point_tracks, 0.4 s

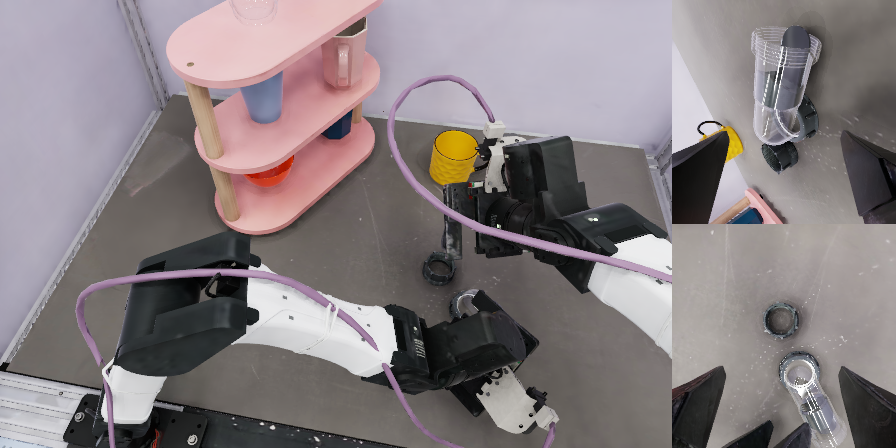R 207 17 698, -15 -13 98, 99 -10 14, 89. L 219 166 717, 68 11 73, -48 82 32, 88. Camera 749, -1 -60 -80
0: (519.3, 250.7, 0.581)
1: (441.0, 239.6, 0.691)
2: (510.8, 232.0, 0.706)
10: (439.7, 338.5, 0.630)
11: (460.4, 359.1, 0.734)
12: (501.6, 305.9, 0.700)

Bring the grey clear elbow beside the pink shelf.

0: (515.6, 254.1, 0.582)
1: (439.3, 240.5, 0.694)
2: (509.5, 230.2, 0.706)
10: (452.2, 335.4, 0.635)
11: (469.9, 351.9, 0.743)
12: (517.2, 305.6, 0.698)
